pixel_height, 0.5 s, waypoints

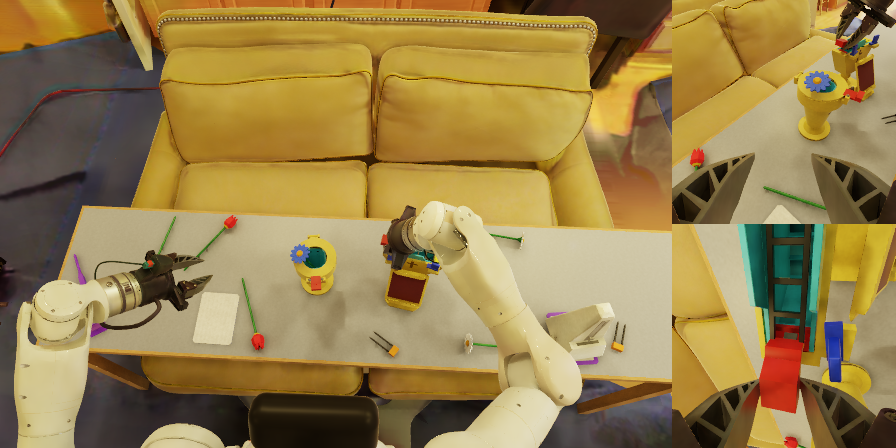R 109 1067 513, -30 89 33, -27 25 -93, 26. L -298 983 397, 66 57 49, 60 0 -80, 44. Camera 1450, -1 89 46, 100 1 0

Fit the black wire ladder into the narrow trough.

R384242369497500489474 L203272467
